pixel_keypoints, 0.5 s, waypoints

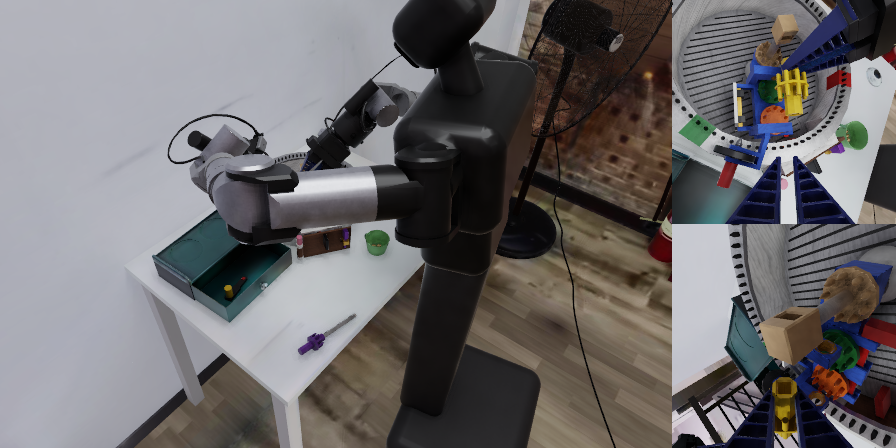R -92 -121 1378, -72 62 32, 69 55 48, 17. L -130 -76 1281, 39 16 91, 92 -18 -36, 13. Camera 1044, 1 -72 -70

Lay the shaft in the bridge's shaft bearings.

R498398508464438510469445504 L424439500453453501444457499
